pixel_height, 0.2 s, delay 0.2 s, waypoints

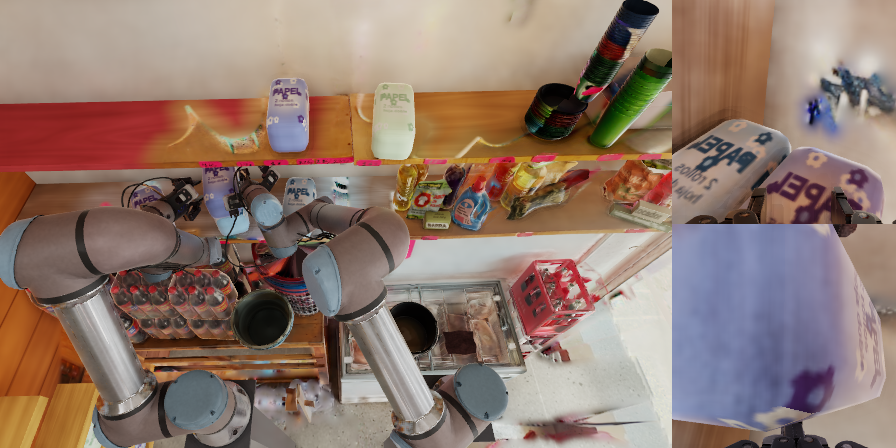R -313 931 810, -42 50 76, -12 -86 50, 0. L -450 929 779, 27 45 85, -12 -86 49, 48. Camera 1096, -1 82 57, 100 1 0

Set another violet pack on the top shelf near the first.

R242183164501500500500 L201189166500500500499
